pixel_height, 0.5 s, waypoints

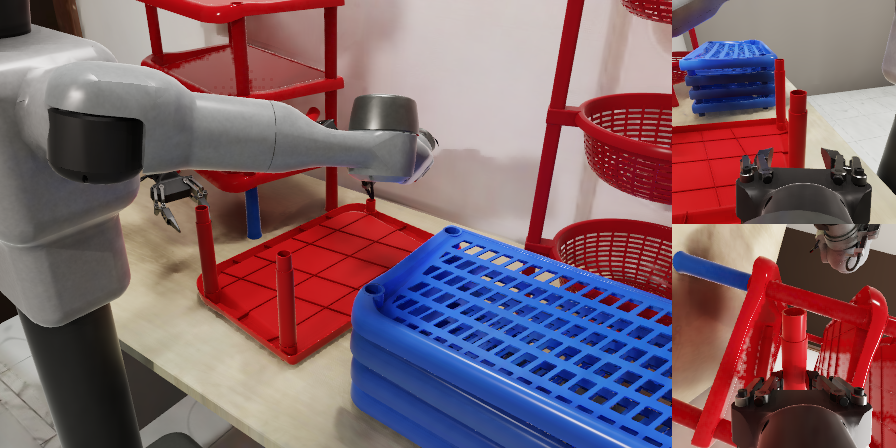R -80 466 1269, -71 13 69, -31 -94 -15, 28. L -282 558 1023, 53 40 -75, -82 0 -58, 65. Camera 713, 0 48 88, 100 0 0

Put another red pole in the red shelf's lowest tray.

R287137216476528473472 L193223156500501499501
